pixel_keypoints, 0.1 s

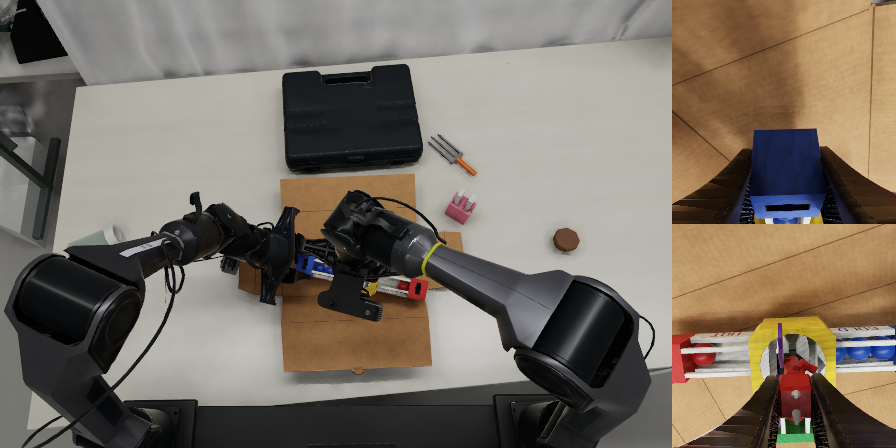R 36 74 778, 7 33 94, -97 -21 14, 17. L -56 72 866, 54 29 79, 22 -95 20, 32. Camera 868, -2 -39 -92

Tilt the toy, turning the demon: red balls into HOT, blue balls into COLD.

R521537500529571502517568499 L424535500470552496467569504
